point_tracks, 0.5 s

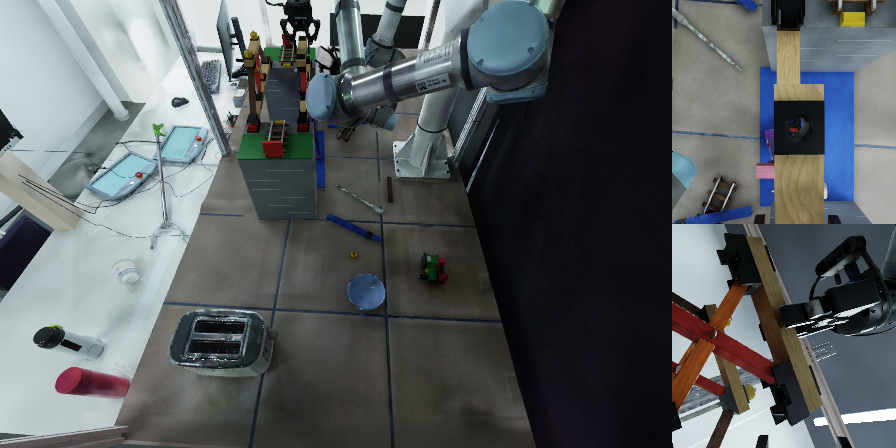R -67 -685 1161, -76 -24 -60, 55 -73 -41, 48. L -123 -636 1048, -3 58 81, -100 1 -4, 44. Camera 1019, 1 -57 -82
0: (341.7, 70.9, 1.233)
1: (315.0, 62.3, 1.175)
2: (323.9, 46.0, 1.147)
10: (299.6, 10.3, 0.950)
11: (293.3, 49.2, 1.047)
12: (310.9, 49.5, 1.049)

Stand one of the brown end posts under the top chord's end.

10: (298.8, -0.6, 0.927)
11: (292.4, 40.3, 1.023)
12: (310.5, 40.6, 1.026)
